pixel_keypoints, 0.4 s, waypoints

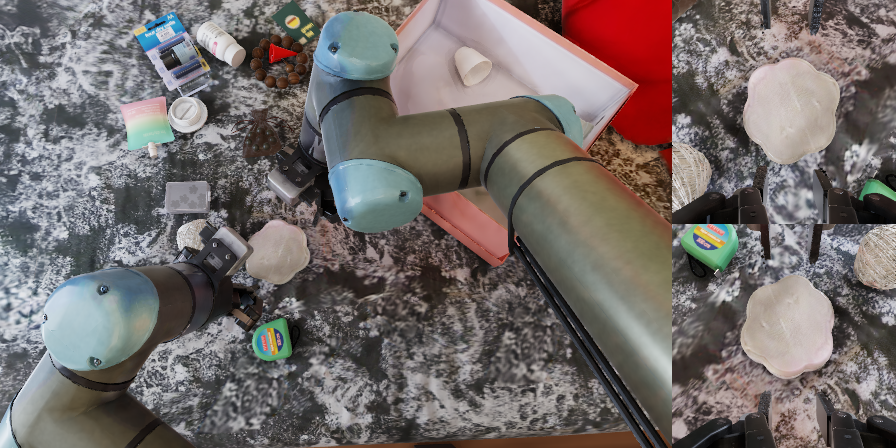R -41 -24 675, -21 44 87, -75 -64 15, 37. L -139 85 648, 17 3 98, 75 64 -15, 38. Camera 702, 2 -25 -97

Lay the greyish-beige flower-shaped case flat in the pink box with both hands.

R488418516488502513459463514 L372601515421604513396569512
